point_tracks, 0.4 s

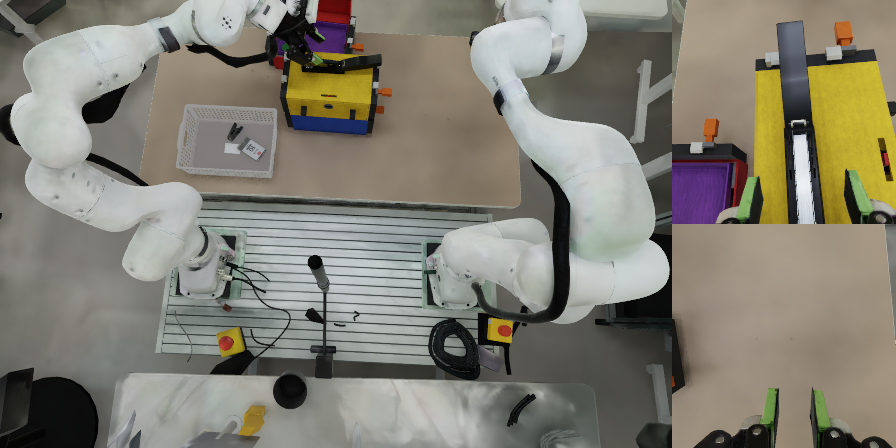R 371 -405 940, 5 -4 100, 98 21 -4, 23. L -43 -456 1020, 67 22 71, -8 97 -22, 57. Camera 1164, 0 -22 -98
0: (507.6, 35.6, 0.821)
1: (479.7, 55.9, 0.941)
2: (497.2, 59.2, 0.939)
10: (285.1, 24.5, 0.934)
11: (318.4, 64.0, 1.011)
12: (321.0, 38.4, 1.028)

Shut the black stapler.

0: (507.7, 35.5, 0.820)
1: (480.0, 55.8, 0.941)
2: (497.1, 59.1, 0.939)
10: (275.7, 32.7, 0.964)
11: (316.2, 65.1, 1.016)
12: (318.9, 39.7, 1.032)
